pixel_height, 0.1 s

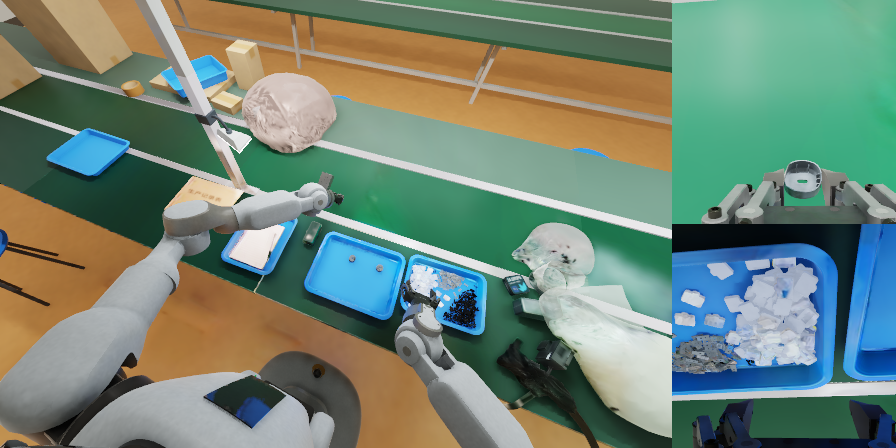R 259 790 237, 30 71 64, -90 0 43, 69. L 2 861 657, 30 74 60, 89 0 -45, 27. Camera 922, -1 86 51, 100 2 0

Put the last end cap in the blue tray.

R420286132500500500501 L340204060499505500473
